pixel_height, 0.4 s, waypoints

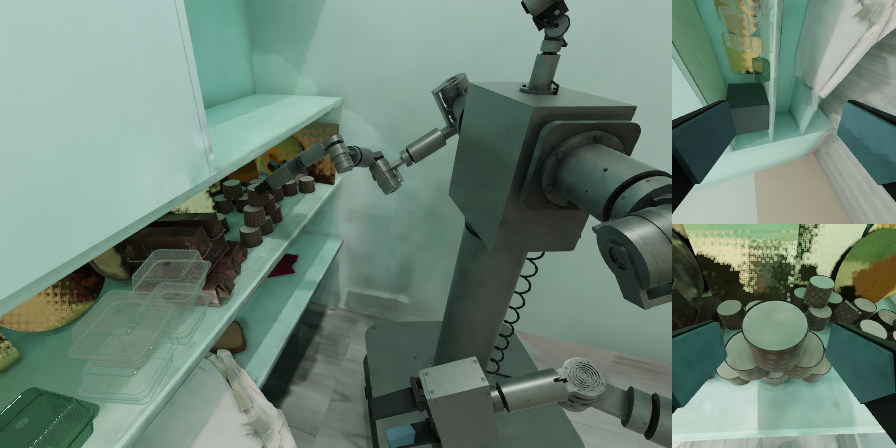R -223 434 983, -78 57 26, 32 0 95, 79. L 80 514 279, -94 33 -4, 33 95 2, 82. Base. Head -33 40. Camera 609, 0 51 86, 100 0 0

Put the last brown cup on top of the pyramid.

R286184186501499500503 L389424095500500500500 B500500500
